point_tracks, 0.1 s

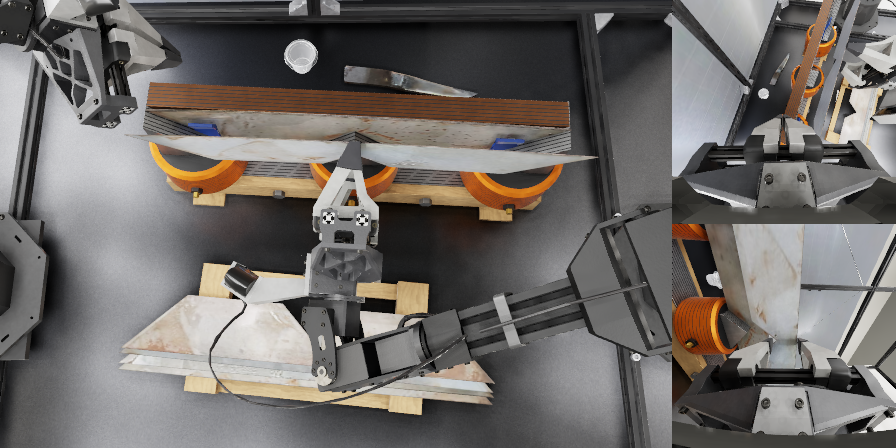R 17 -66 620, 7 -98 16, -6 -17 -98, 44. L -168 -170 608, 62 -4 78, 28 94 -17, 0. Camera 805, -1 -26 -97
0: (344.6, 275.7, 0.601)
1: (353.4, 167.9, 0.651)
2: (351.1, 151.1, 0.589)
10: (53.0, 32.0, 0.515)
11: (172.6, 65.5, 0.607)
12: (168.0, 47.8, 0.610)

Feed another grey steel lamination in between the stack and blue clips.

0: (344.6, 263.9, 0.607)
1: (352.1, 151.8, 0.640)
2: (352.0, 141.9, 0.590)
10: (53.2, 32.0, 0.515)
11: (172.7, 65.5, 0.607)
12: (168.1, 47.8, 0.610)
